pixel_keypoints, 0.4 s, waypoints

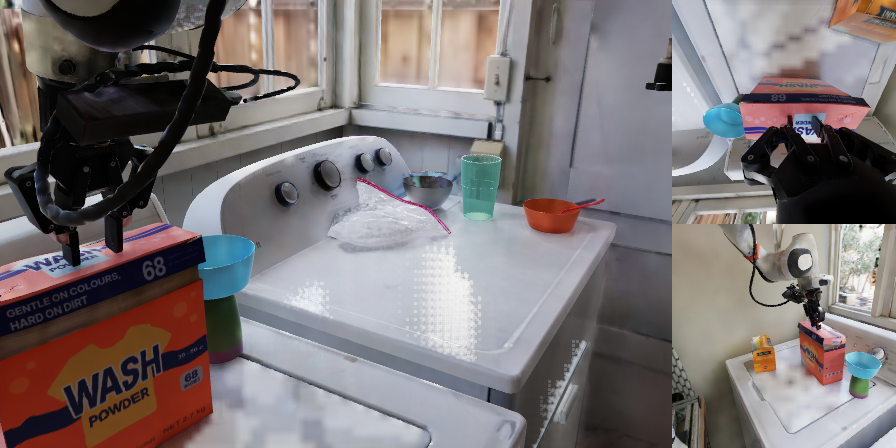R -235 21 571, -14 89 44, -65 25 -72, 36. Camera 462, 0 -94 -34

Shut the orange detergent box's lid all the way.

R256355491285521493234543500
